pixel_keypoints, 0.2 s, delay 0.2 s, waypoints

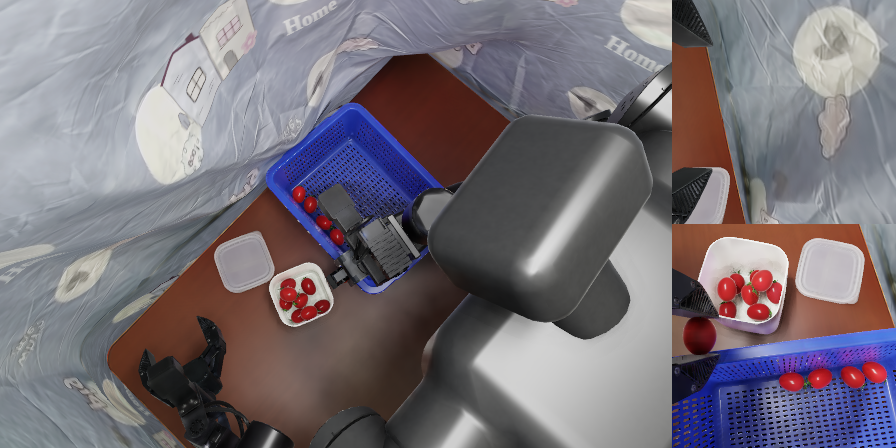R 16 96 1125, -21 25 94, 80 -51 32, 33. L -301 197 1081, -44 -54 72, 84 -53 11, 103. Camera 1273, 0 -22 -98

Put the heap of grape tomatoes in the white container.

R501575505480599507495582502
